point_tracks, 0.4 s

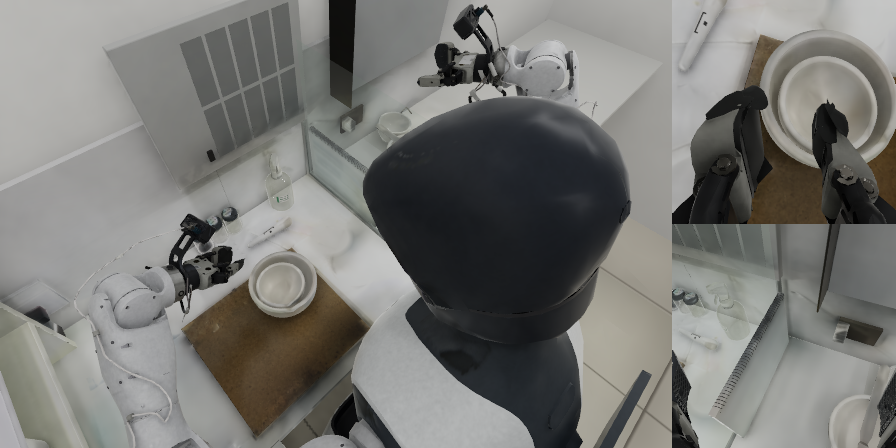R 205 -361 831, -88 -20 43, 43 -73 53, 120. L -236 85 835, 56 -21 80, 81 34 -48, 26. Camera 951, 0 -58 -81
0: (479.6, 68.2, 0.779)
1: (415.5, 83.4, 0.793)
2: (433.6, 53.1, 0.868)
10: (188.4, 277.9, 0.739)
11: (241.2, 264.6, 0.824)
12: (227.7, 256.9, 0.846)

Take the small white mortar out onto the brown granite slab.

10: (206.7, 255.3, 0.746)
11: (259.1, 255.9, 0.827)
12: (247.1, 249.6, 0.854)
